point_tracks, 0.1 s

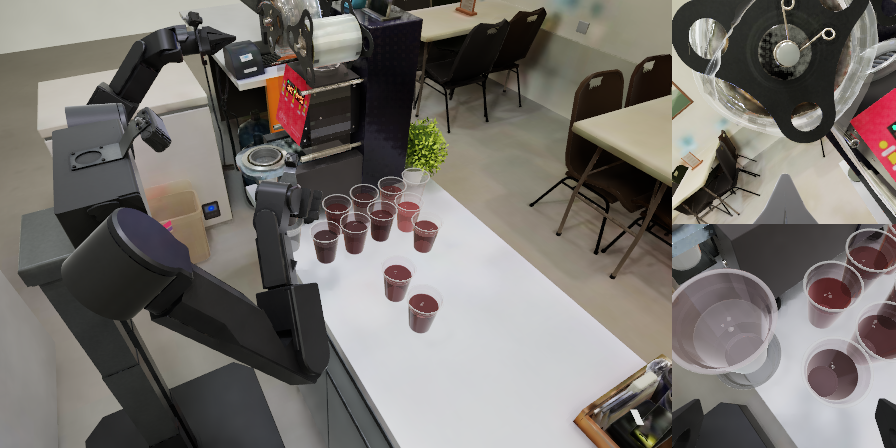R -98 -48 1046, 15 5 99, 98 13 -15, 99. L -282 -500 1164, 95 -21 24, 25 95 -17, 0. Camera 882, 0 -75 -66
0: (282.3, 198.9, 0.928)
1: (272.3, 201.5, 1.055)
2: (319.5, 207.4, 1.037)
10: (185.7, 43.5, 1.135)
11: (232.4, 41.9, 1.162)
12: (230.8, 35.4, 1.165)

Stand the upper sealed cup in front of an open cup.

0: (272.8, 189.5, 0.927)
1: (262.2, 191.7, 1.054)
2: (310.2, 196.7, 1.039)
10: (185.8, 43.6, 1.135)
11: (232.4, 42.0, 1.162)
12: (230.9, 35.5, 1.165)
